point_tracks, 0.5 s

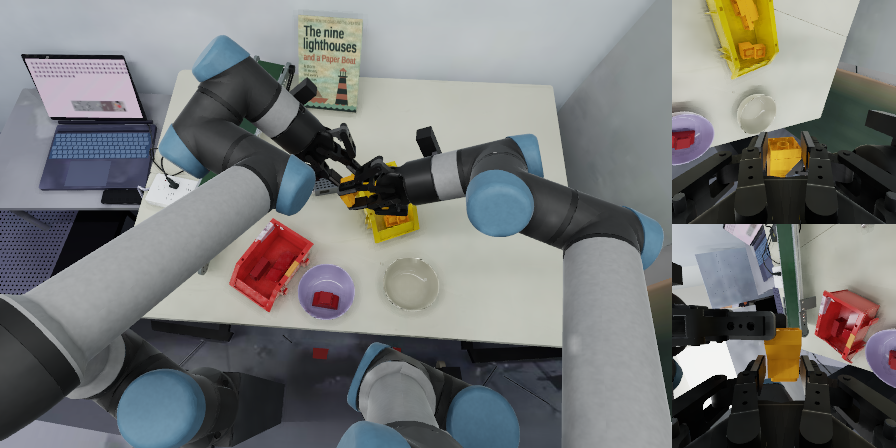R 30 -50 701, -87 15 47, 46 58 67, 34. L 18 -93 717, 66 49 57, 75 -40 -52, 32. Camera 931, 1 -41 -91
0: (416.9, 182.6, 0.644)
1: (345.7, 186.4, 0.682)
2: (358.8, 205.2, 0.719)
10: (299.2, 132.8, 0.648)
11: (356.5, 166.9, 0.703)
12: (335.0, 180.1, 0.730)

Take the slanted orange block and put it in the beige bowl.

0: (416.9, 183.0, 0.645)
1: (349.9, 192.9, 0.694)
2: (354.7, 199.9, 0.708)
10: (298.8, 132.9, 0.649)
11: (350.4, 170.5, 0.710)
12: (340.1, 176.8, 0.723)
